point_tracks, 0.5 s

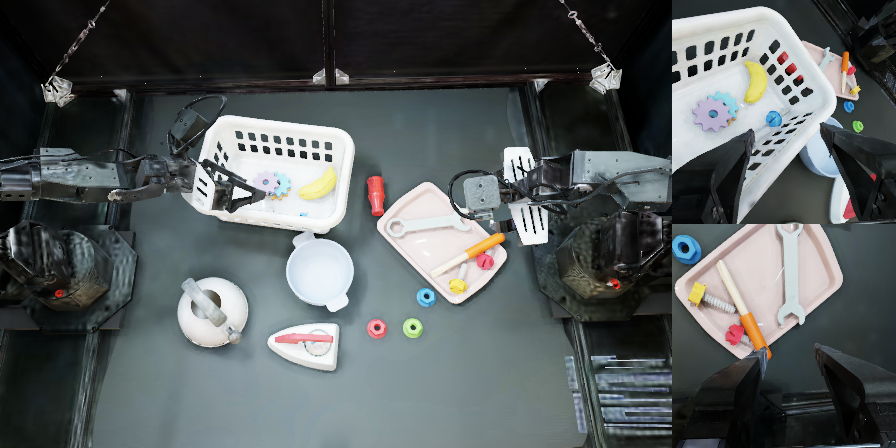R 264 -24 889, -28 20 94, -12 -98 17, 43. L -144 -61 883, 79 -4 61, 57 38 -73, 61. Camera 942, -1 -39 -92
0: (537.1, 191.4, 0.776)
1: (494.8, 228.0, 0.883)
2: (488.3, 191.8, 0.894)
10: (181.0, 187.6, 0.811)
11: (261.6, 196.1, 0.854)
12: (239.8, 180.2, 0.913)

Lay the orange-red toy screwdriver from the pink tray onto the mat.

0: (544.6, 188.7, 0.816)
1: (518.2, 239.5, 0.908)
2: (497.9, 211.1, 0.929)
10: (180.9, 187.6, 0.811)
11: (261.5, 196.0, 0.854)
12: (239.8, 180.2, 0.913)
